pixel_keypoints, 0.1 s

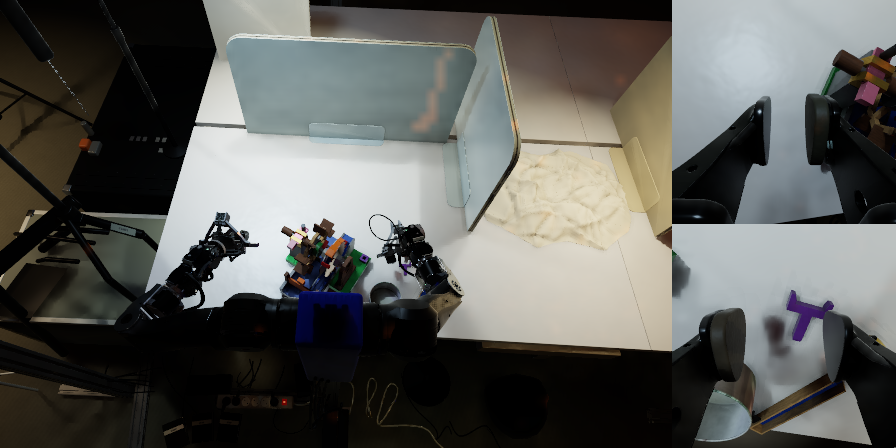R 209 109 1331, -3 39 92, 97 -22 12, 53. L -274 34 1164, 20 -24 95, 98 4 -20, 24. Camera 1278, 1 -48 -88

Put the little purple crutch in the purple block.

R575544495556557501581555497 L385536500411518501399517499
